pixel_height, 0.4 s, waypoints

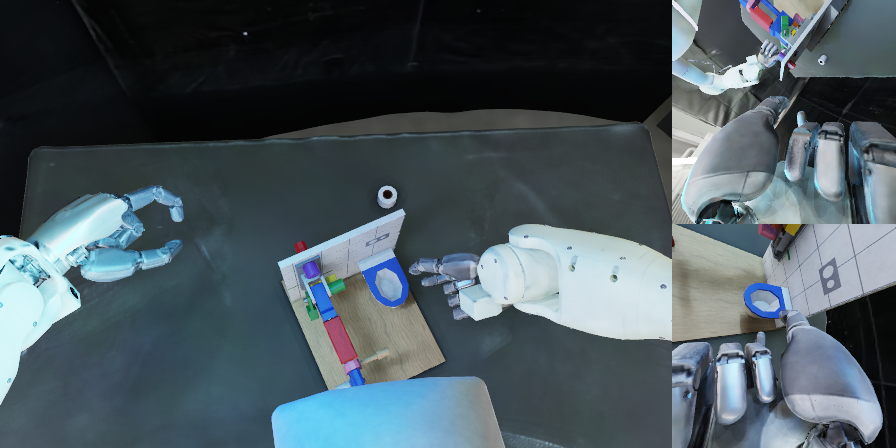R 138 940 238, -87 49 3, -47 -86 16, 40, tips -45 -71 200, -41 -118 199, -20 -77 98, -1 -80 91, 17 -86 81. L -206 729 248, 78 63 5, -7 0 100, 26, tips -46 81 195, -44 114 195, -20 75 101, 1 78 94, 18 84 83. Camera 1037, 0 94 33, 100 0 0

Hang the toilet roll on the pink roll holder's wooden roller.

R428236104544470478507t499502500i499498501m500500500r500500500 L168223335526509512503t500501500i500499500r500500500
